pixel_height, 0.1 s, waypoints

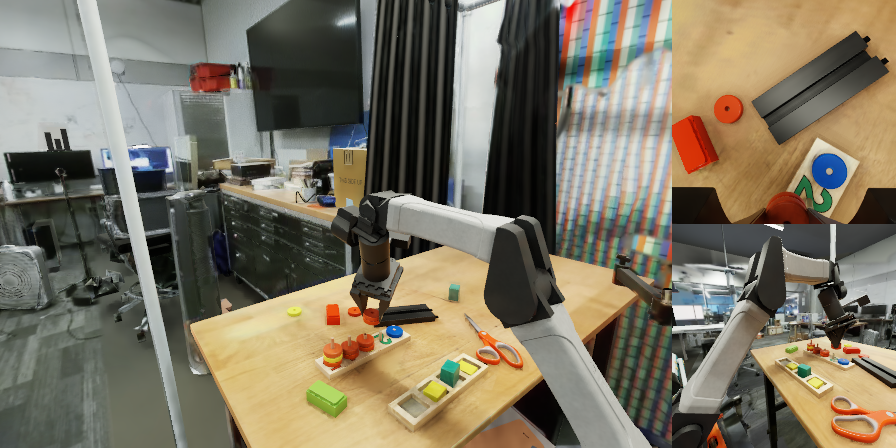R 67 364 651, 10 89 44, 90 11 -42, 33. Camera 433, -1 24 97, 100 2 0

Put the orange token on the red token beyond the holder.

R356317055502447493487
